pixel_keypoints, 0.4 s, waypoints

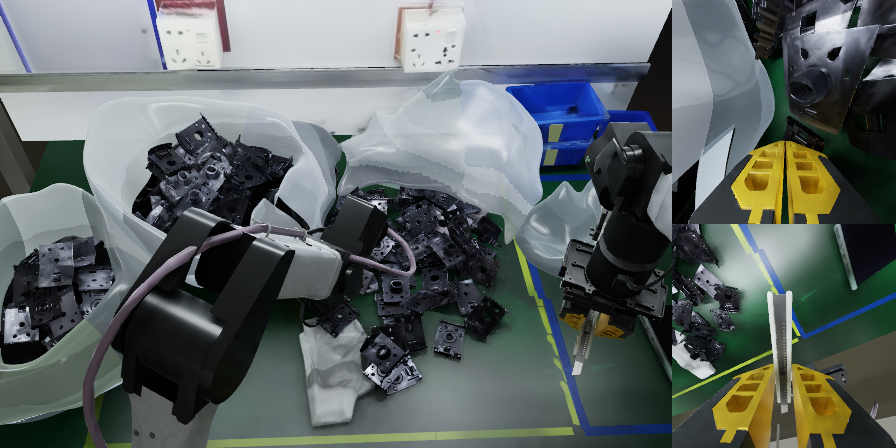R 284 109 718, 1 65 76, 91 32 -28, 15. L -54 73 941, -31 3 95, 62 77 18, 0. Camera 776, 0 -65 -76

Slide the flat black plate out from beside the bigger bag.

R787547500743640497760650503 L482592495457597492447584491
